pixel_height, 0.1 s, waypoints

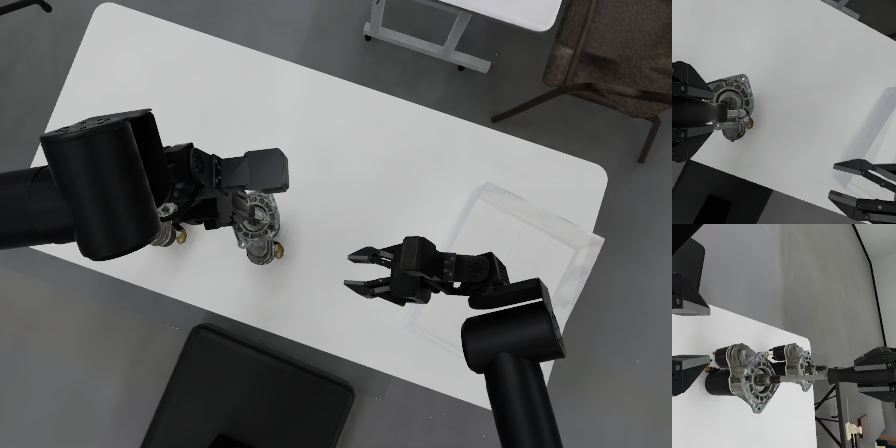R 29 872 12, -86 50 5, 16 17 97, 34. L -150 785 107, 23 97 -6, 7 -7 -99, 23. Camera 1156, 0 99 10, 100 0 0

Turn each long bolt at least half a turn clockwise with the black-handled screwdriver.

R356272284500500500501 L233188385506496518477
